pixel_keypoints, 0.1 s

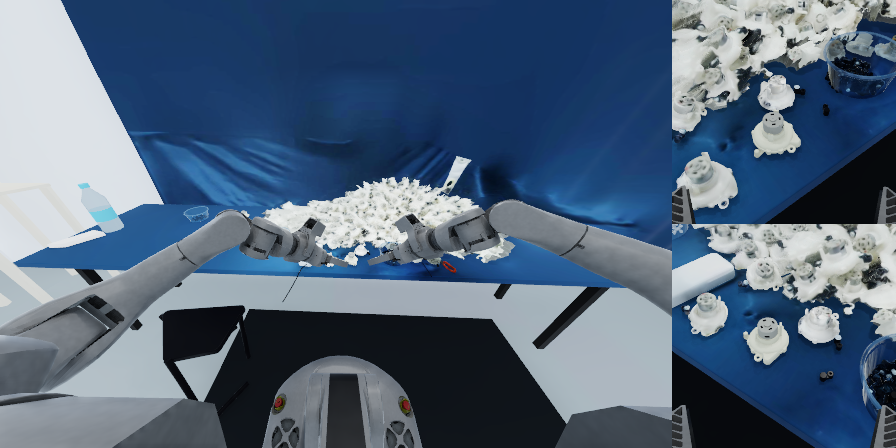R 178 120 702, -35 33 88, 86 -26 44, 119. L -13 124 709, 47 28 84, 78 32 -54, 119. Base. Camera 589, 0 -86 -51

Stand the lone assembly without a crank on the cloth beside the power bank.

R569538500 L479541500511561501483538500 B510501497
